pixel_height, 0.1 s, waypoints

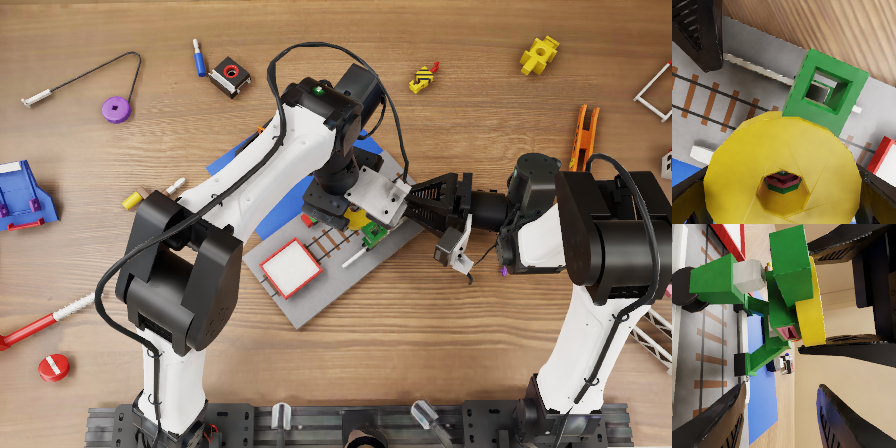R 101 812 299, -98 8 17, -4 -97 23, 40. L 15 792 286, 22 97 -12, -49 0 -87, 68. Camera 890, -1 95 31, 100 1 0

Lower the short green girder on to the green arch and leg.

R408202079500500500501 L350208085500500500459
